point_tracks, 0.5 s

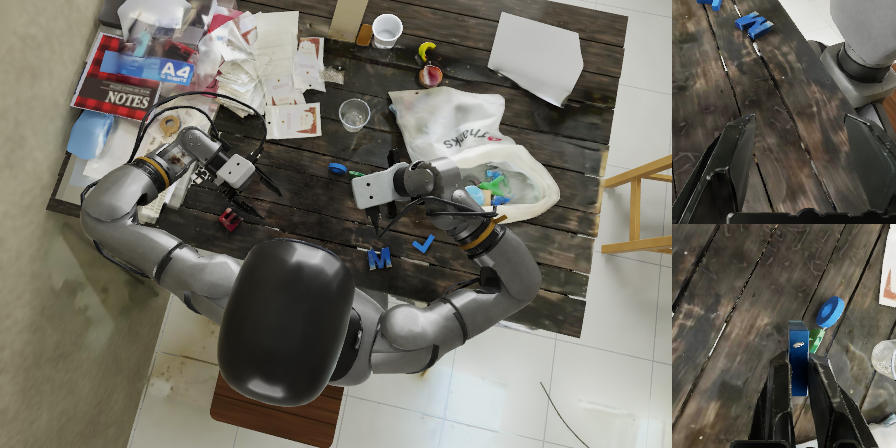R 64 -69 683, -46 -1 89, -22 -97 -13, 9. L -130 -38 702, 70 60 39, -58 79 -18, 49. Camera 800, 0 -16 -99
0: (411.7, 181.2, 0.576)
1: (371.8, 194.7, 0.684)
2: (368.6, 179.6, 0.681)
10: (217.2, 162.5, 0.656)
11: (257.3, 218.3, 0.696)
12: (279.4, 190.2, 0.709)

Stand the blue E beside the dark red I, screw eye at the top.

0: (424.5, 164.7, 0.596)
1: (390.3, 183.1, 0.708)
2: (391.4, 173.1, 0.711)
10: (195.5, 170.8, 0.671)
11: (232.2, 223.4, 0.732)
12: (254.4, 197.0, 0.743)
